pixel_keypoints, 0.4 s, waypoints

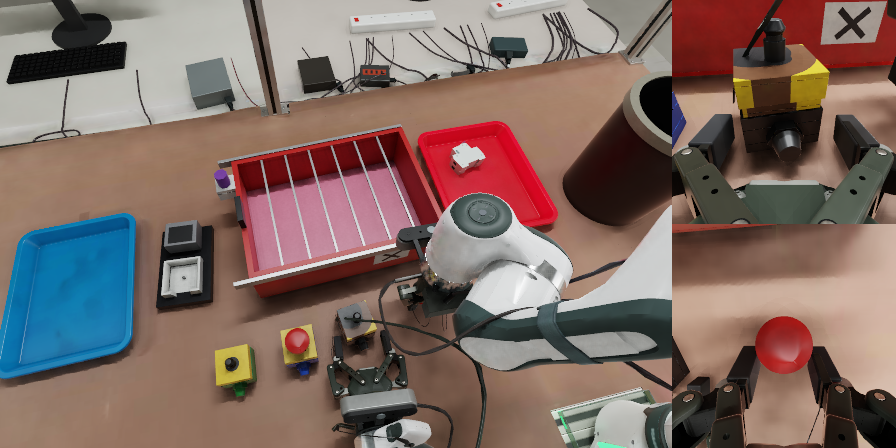R 186 163 762, 2 47 88, 98 -17 7, 44. L 51 231 756, -12 -71 69, 99 -11 6, 83. Camera 790, -1 -48 -88

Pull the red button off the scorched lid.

R600606511581635510593630507
